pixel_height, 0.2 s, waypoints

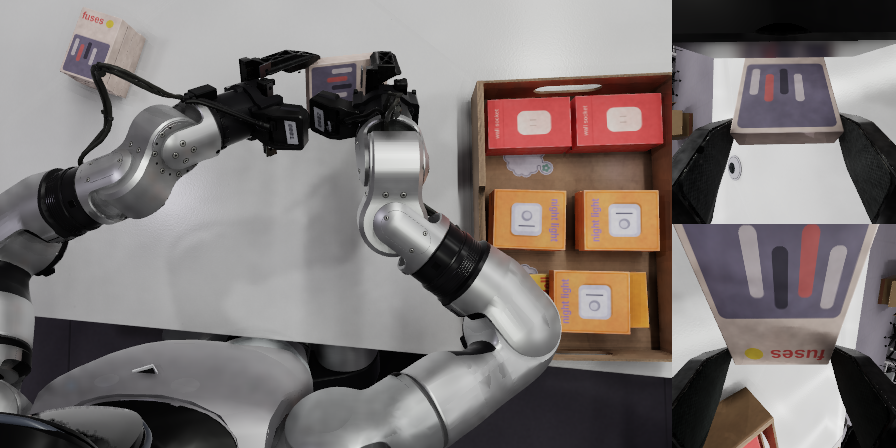R -34 619 195, -10 76 64, 9 -63 77, 57. L -103 601 188, 66 61 44, -9 64 -76, 57. Camera 740, -13 99 7, 99 13 0

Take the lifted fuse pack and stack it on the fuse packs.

R382084121500500500521 L312088139500500500482
